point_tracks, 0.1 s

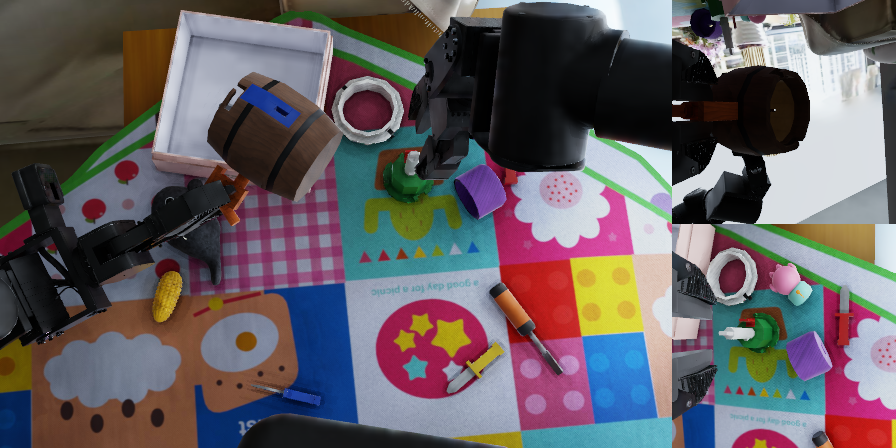R 96 -90 1018, -18 24 95, 8 97 -23, 28. L -117 -32 983, 88 -46 -12, -13 0 -99, 16. Camera 1115, 0 -23 -97
0: (456.7, 101.8, 0.904)
1: (421.5, 121.6, 1.024)
2: (425.8, 163.1, 1.012)
10: (128.9, 245.5, 0.997)
11: (221.3, 193.6, 0.965)
12: (229.7, 194.6, 1.001)

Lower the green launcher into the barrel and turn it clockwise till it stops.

0: (456.7, 101.9, 0.904)
1: (421.5, 122.1, 1.024)
2: (425.7, 162.6, 1.013)
10: (121.1, 244.9, 0.994)
11: (221.2, 204.1, 0.972)
12: (224.5, 201.9, 0.991)
